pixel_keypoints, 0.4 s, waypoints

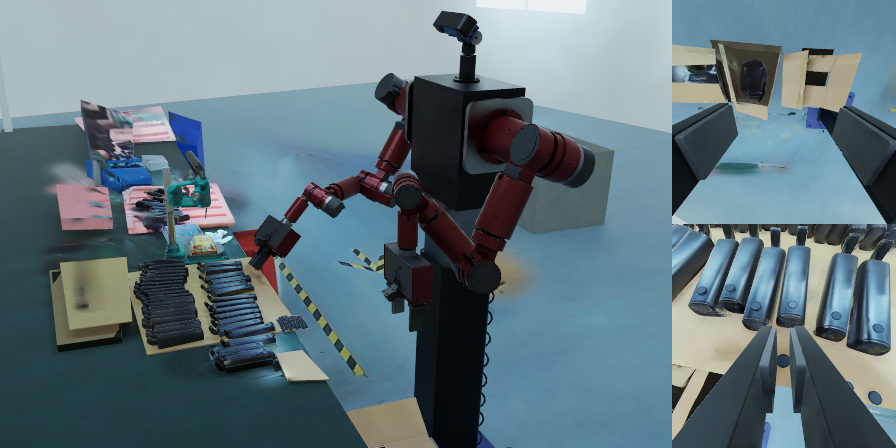R -241 119 2105, -60 80 -10, -53 -29 80, 9. L 155 201 1532, 2 94 34, -34 -31 89, 78. Camera 879, 0 -94 -34

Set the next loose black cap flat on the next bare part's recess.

R430510493408558494404556491
